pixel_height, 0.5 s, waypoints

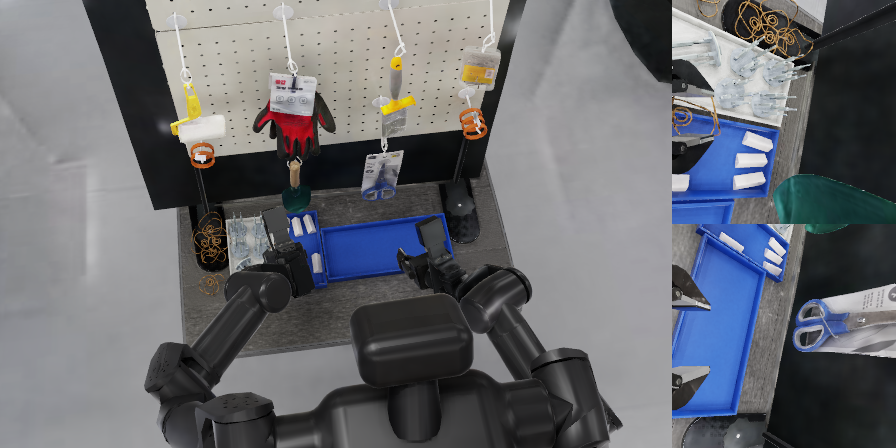R 165 1608 763, -29 66 70, 92 -1 38, 51. L -123 1674 791, -21 78 58, 94 0 34, 33. Camera 1761, 0 89 46, 100 0 0

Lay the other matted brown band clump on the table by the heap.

R415251153500500500499 L227284066500527500467
